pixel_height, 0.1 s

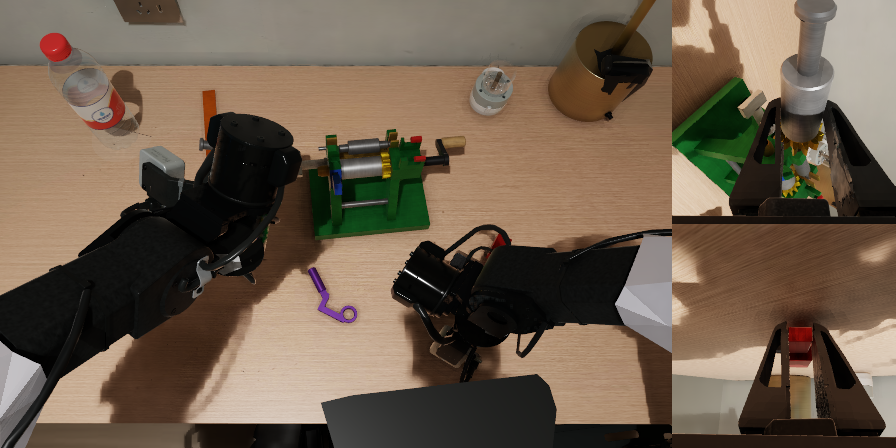R 205 669 189, 29 83 47, -86 1 52, 14. L -91 503 286, -2 60 80, 23 -78 59, 25. Camera 683, 0 93 37, 100 0 0

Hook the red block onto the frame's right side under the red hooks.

R486276015500500500486 L255151183501500500475
